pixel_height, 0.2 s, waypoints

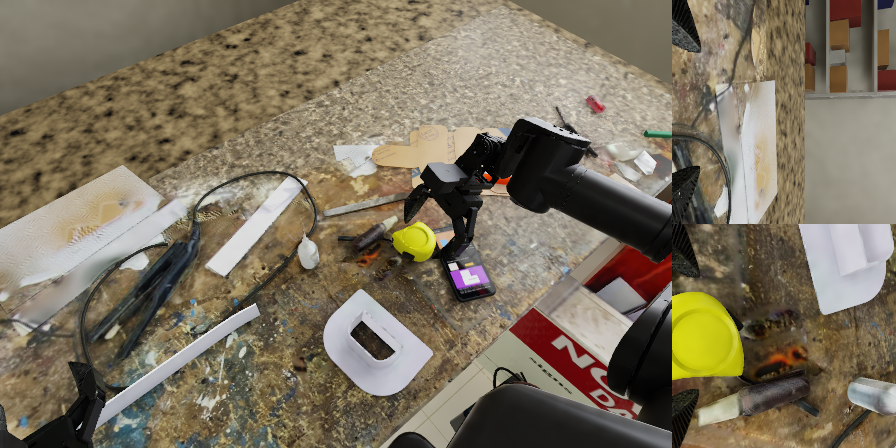R 165 734 441, -44 87 -24, -47 0 88, 95. L -445 629 154, -59 26 76, 79 1 61, 95. Camera 748, 0 83 56, 100 0 0

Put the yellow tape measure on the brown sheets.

R414246015500500500467
